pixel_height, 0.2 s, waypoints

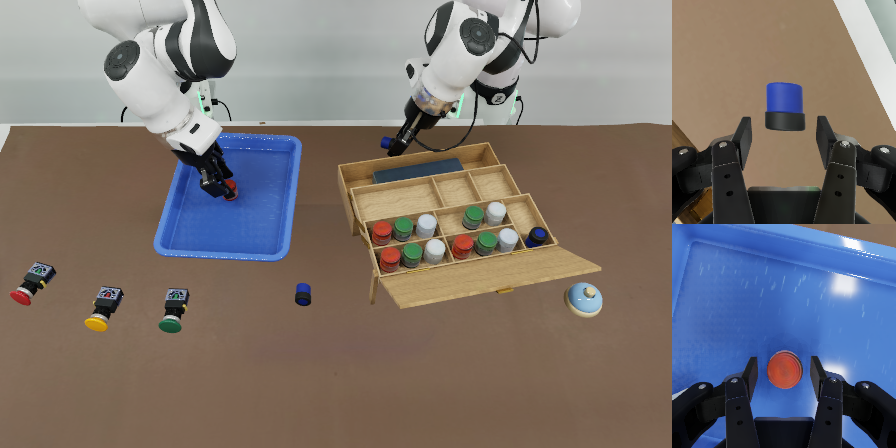R -213 835 696, 34 94 6, 18 0 -98, 52. L 150 856 831, -29 94 15, 45 0 89, 53. Camera 873, 1 81 58, 100 -1 0

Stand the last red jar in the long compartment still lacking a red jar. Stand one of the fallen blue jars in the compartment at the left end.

R228184038500500500501 L398145019500500500499
